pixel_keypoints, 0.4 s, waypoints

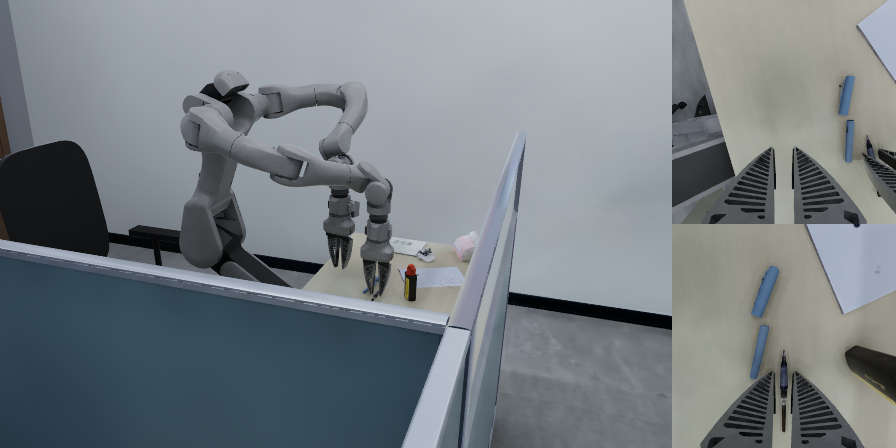R 130 212 1892, 0 94 35, 94 12 -32, 22. L 14 133 1977, 0 94 34, 84 19 -51, 23. Camera 869, 0 -94 -34

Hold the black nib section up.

R541550501532599501548602500 L504509500511562499498557501
